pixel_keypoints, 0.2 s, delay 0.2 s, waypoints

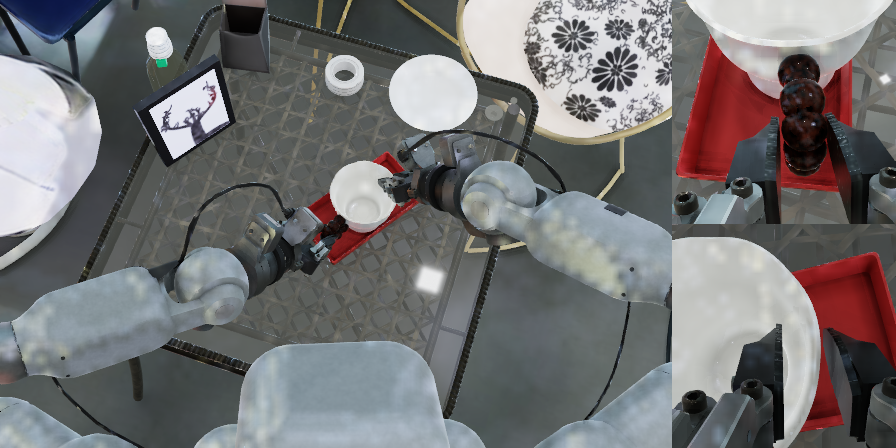R 83 -69 1462, -41 -10 91, 86 -36 36, 22. L -12 15 1439, 49 -20 85, 73 63 -27, 20. Camera 1407, 0 -38 -92

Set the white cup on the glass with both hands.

R589442500546438503556432498 L452541501496521503487509499
